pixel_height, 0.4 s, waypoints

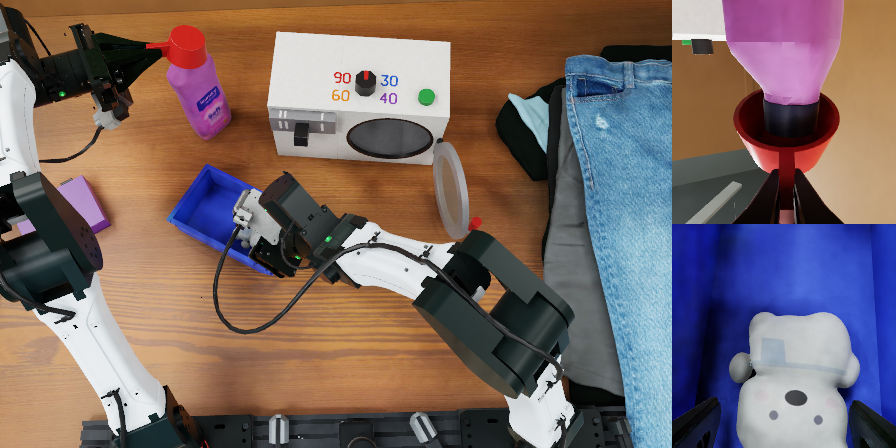R -115 870 278, -56 78 27, 44 1 90, 61. L -251 657 475, 91 12 40, -41 2 91, 7. Camera 894, 0 95 33, 100 0 0

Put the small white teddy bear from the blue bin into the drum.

R265236023501502500501 L151054229500499500493
